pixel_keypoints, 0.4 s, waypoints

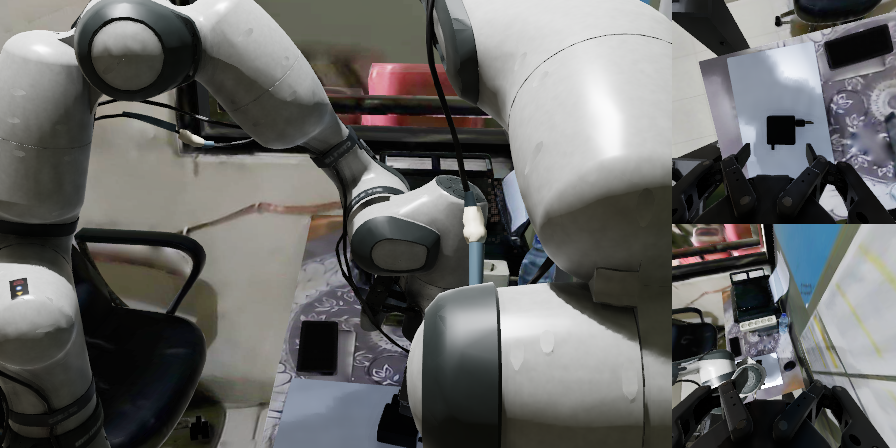R 242 -140 876, 17 60 78, 94 14 -31, 89. L 116 258 1103, -13 86 49, 30 -43 85, 89. Camera 828, 0 -89 -45

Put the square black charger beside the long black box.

R705206500653320501749333499 L582708530575763527560833529
